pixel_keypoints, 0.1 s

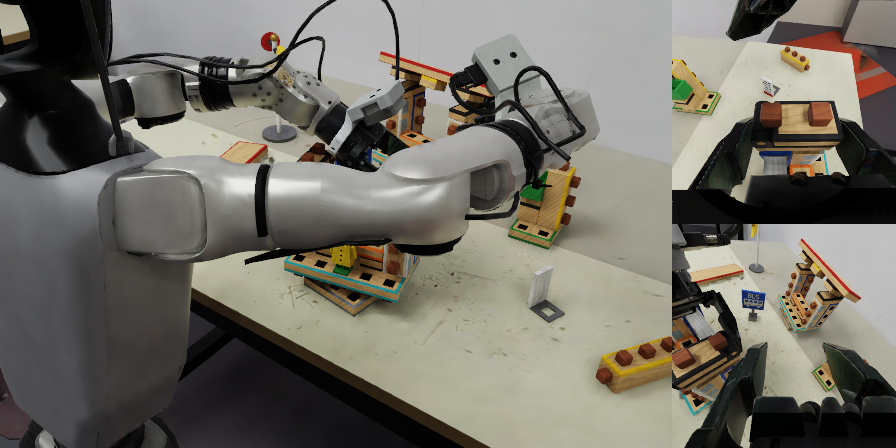R 172 -115 729, -23 -10 97, 90 -40 18, 50. L 91 -50 744, 79 61 -2, -41 52 -75, 63. Camera 541, 0 -83 -55

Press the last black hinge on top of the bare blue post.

R699346500617373500670339501 L496354503568456524579432484
